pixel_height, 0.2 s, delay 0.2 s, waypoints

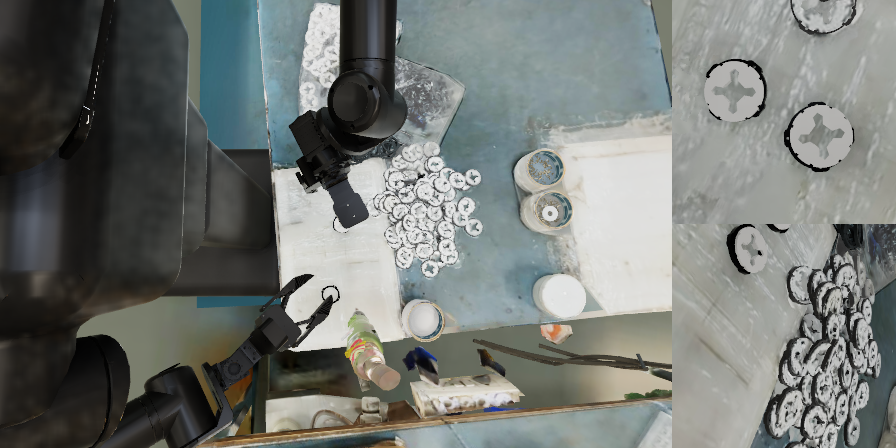R -39 789 -65, 63 51 59, 68 1 -74, 52. L -24 771 163, 0 100 0, -89 0 -46, 48. Camera 837, 0 100 9, 100 0 0

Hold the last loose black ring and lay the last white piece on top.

R318301046500502499501 L322173061500509501499
